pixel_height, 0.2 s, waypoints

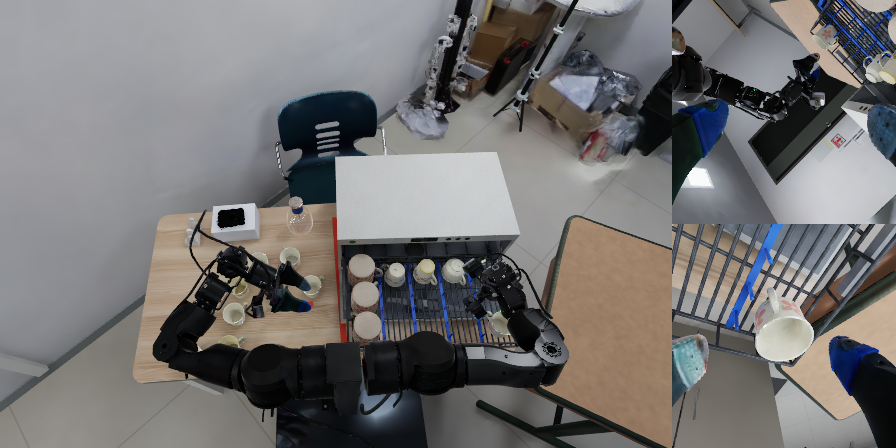R 400 1048 345, 22 97 2, 83 -20 52, 76. L -85 899 310, 86 42 -28, -8 66 75, 90. Camera 1263, -2 87 49, 100 2 0

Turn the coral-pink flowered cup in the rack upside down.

R509311209488517508501 L309298364500500500501
